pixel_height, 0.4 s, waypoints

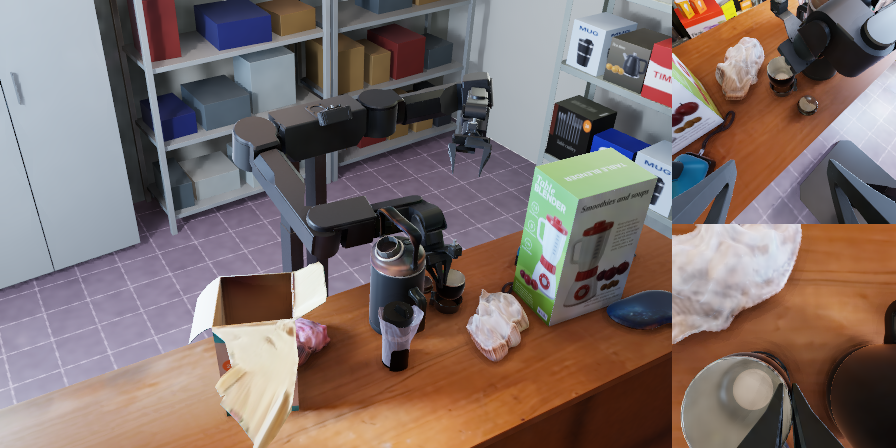R 270 1141 1398, 23 85 -47, -87 -4 -49, 6. L 355 960 1660, -19 67 -72, -97 -1 24, 68. Base. Camera 1235, 0 56 83, 100 0 0

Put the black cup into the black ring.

R442285088498499499494 L466171275500500500501
